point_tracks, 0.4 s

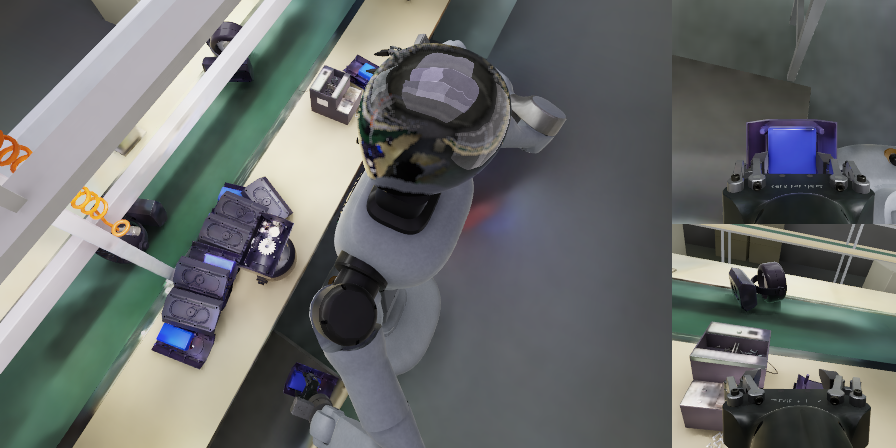R 128 -580 1256, -76 -25 60, 42 -89 17, 70. L -122 533 1185, -36 1 93, 41 -90 17, 54. Camera 1911, 0 -35 -93
0: (400.7, 61.4, 1.184)
1: (366.5, 72.9, 1.249)
2: (376.7, 52.4, 1.264)
10: (310.5, 397.2, 1.073)
11: (304.7, 370.6, 1.191)
12: (295.4, 391.9, 1.179)

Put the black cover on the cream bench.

0: (396.9, 65.2, 1.162)
1: (361.9, 76.4, 1.224)
2: (371.1, 53.7, 1.233)
10: (308.7, 397.7, 1.033)
11: (299.1, 369.3, 1.144)
12: (291.5, 386.7, 1.138)
